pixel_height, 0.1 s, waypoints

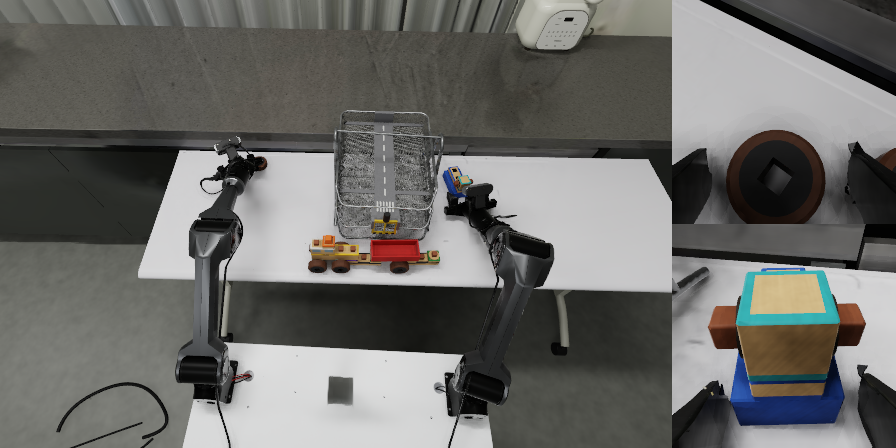R 384 926 679, -16 38 91, 98 -1 18, 71. L -332 917 782, -32 72 62, 88 -1 47, 74. Camera 938, -1 85 53, 100 1 0

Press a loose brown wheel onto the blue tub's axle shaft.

R461194015501500501499 L237168023503501500499
